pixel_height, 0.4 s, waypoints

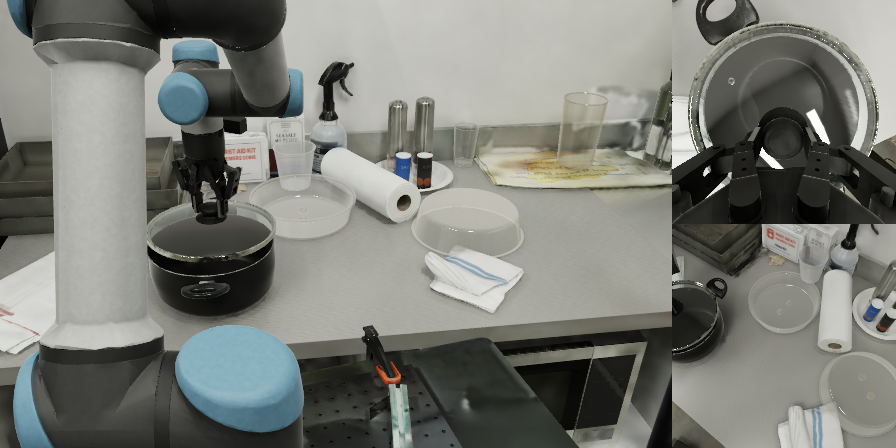R -237 550 1090, 0 100 -1, 92 0 -39, 42. Camera 734, 0 47 88, 100 0 0

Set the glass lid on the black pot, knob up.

R207206186501499500461
